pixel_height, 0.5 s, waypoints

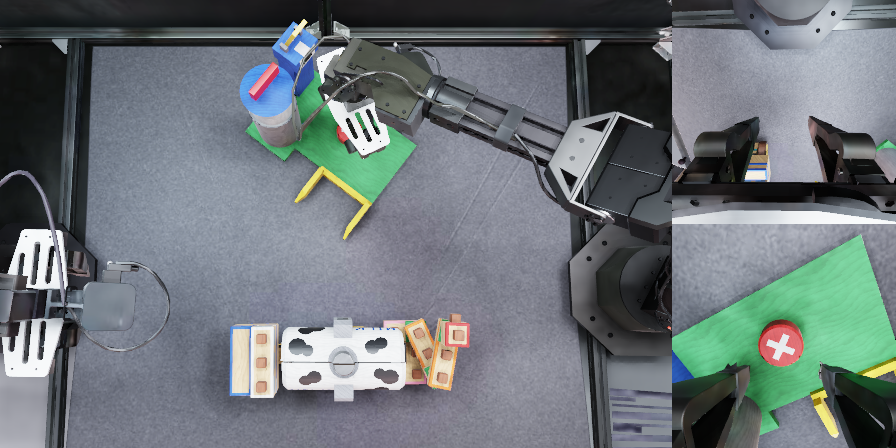R 19 779 249, -1 100 0, 42 1 -91, 52. L -317 645 -15, 2 100 -2, 2 2 100, 53. Camera 844, 0 99 12, 100 0 0

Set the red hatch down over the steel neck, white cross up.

R352135022499500498501 L085296195501500502501
